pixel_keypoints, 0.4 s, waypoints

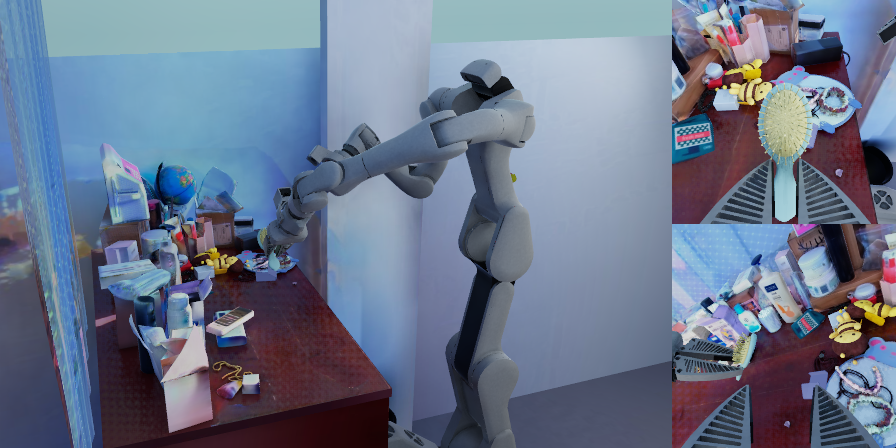R -111 -42 2039, -60 70 -39, -37 19 91, 59. L -177 79 1883, -34 48 81, 90 -9 43, 22. Camera 853, 0 -94 -34

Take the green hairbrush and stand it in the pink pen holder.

R462438476446471467439489470 L449510508441534509431536511
